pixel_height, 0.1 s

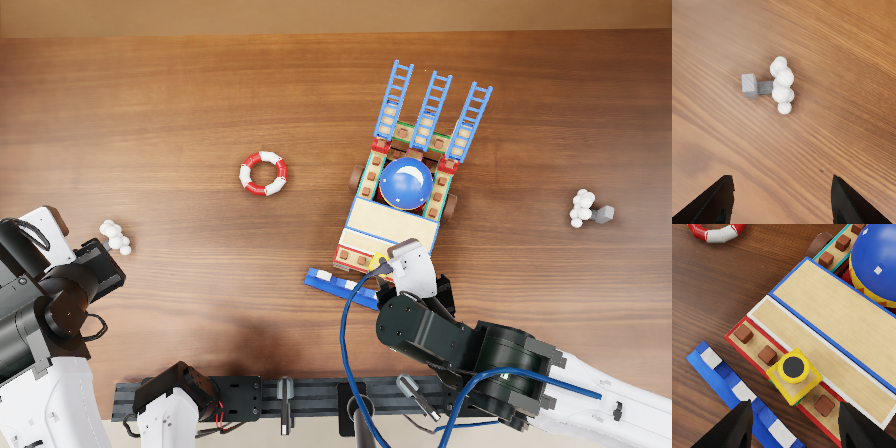R 89 631 116, -28 71 65, 92 0 40, 43. L -350 589 128, -31 82 48, 84 0 54, 45. Camera 780, 0 95 30, 100 0 0

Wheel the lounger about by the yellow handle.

R388269146499500499499 L089264191500500500501
